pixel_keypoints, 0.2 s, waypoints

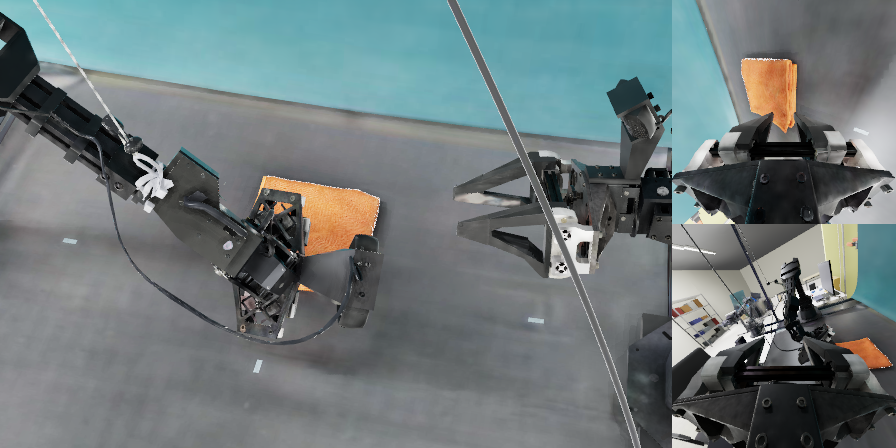R 123 -11 1016, -100 -3 5, 6 -44 90, 66. L -60 46 1281, 11 7 99, -17 98 -5, 35. Camera 1027, 0 -68 -74

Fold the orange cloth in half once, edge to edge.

R774487500 L436579511451616510458550510
